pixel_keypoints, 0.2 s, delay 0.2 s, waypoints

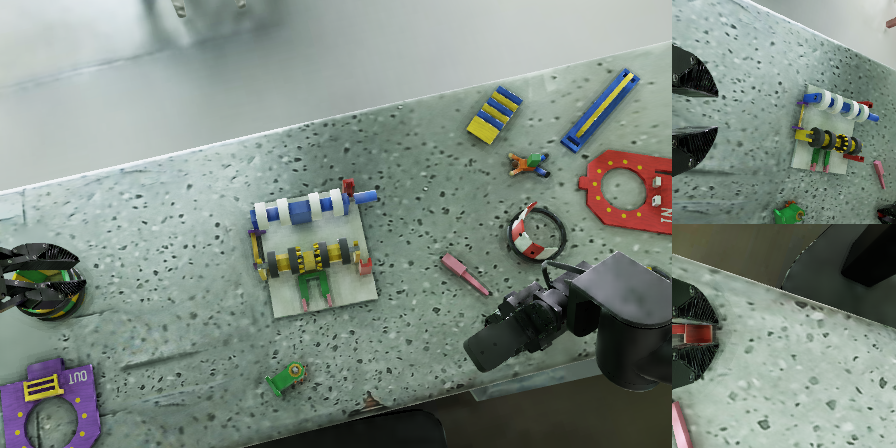R 259 180 995, -12 37 92, -53 -81 26, 16. L -352 67 827, 52 4 85, 41 86 -29, 26. Camera 1018, 0 -31 -95

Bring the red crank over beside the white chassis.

R697638473670673478662657474 L148582500242602500231551501
